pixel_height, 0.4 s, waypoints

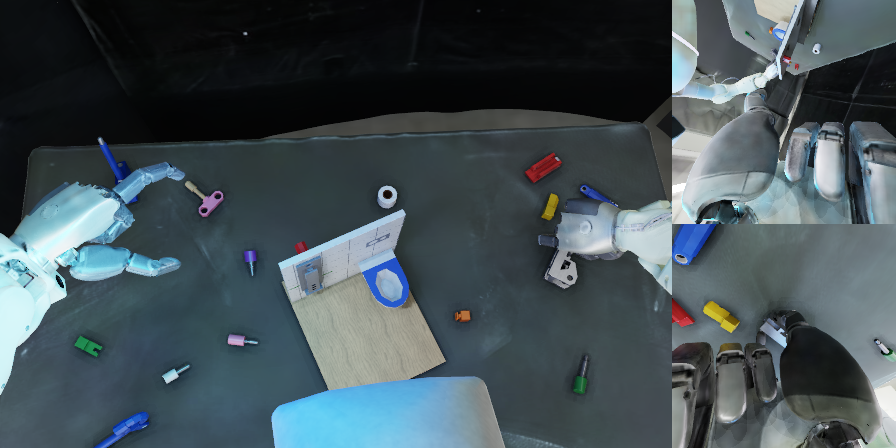R 410 1013 322, 16 96 21, 87 -4 -49, 35, tips -44 -73 199, -40 -115 198, -20 -77 98, -1 -80 91, 17 -86 81. L -210 703 248, 71 69 14, 2 -23 97, 95, tips -62 47 198, -65 158 196, -20 75 101, 1 78 94, 18 84 83. Camera 1037, 0 94 33, 100 0 0

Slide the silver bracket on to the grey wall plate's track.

R568243024499500500503t500499500i500500500 L168224334500500500500
